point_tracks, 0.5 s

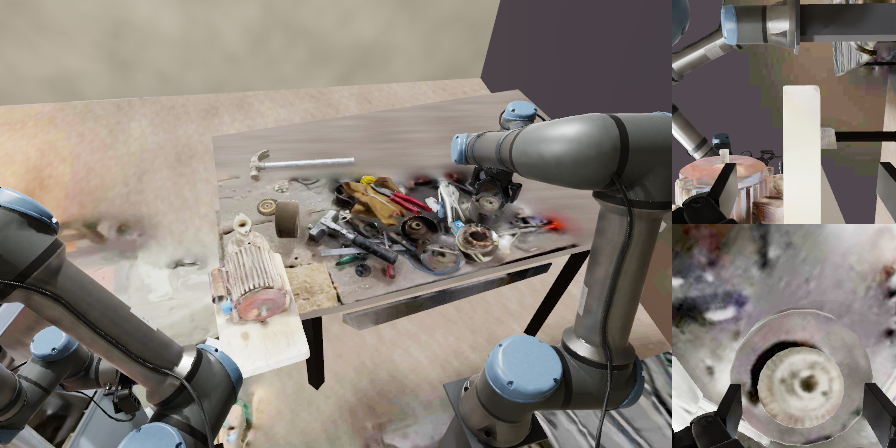R 465 -71 1305, 0 69 73, 68 53 -50, 78. L -310 318 993, 100 -7 6, 0 70 72, 87. Camera 953, 0 -69 -72
0: (500.3, 169.8, 1.217)
1: (475.8, 192.7, 1.329)
2: (503.5, 208.8, 1.280)
10: (148.4, 366.6, 0.985)
11: (206.7, 372.3, 1.031)
12: (196.2, 350.6, 0.954)

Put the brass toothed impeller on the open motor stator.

0: (503.3, 162.0, 1.196)
1: (476.8, 185.1, 1.310)
2: (507.9, 202.9, 1.256)
10: (148.3, 366.6, 0.985)
11: (206.6, 372.3, 1.031)
12: (196.1, 350.6, 0.954)
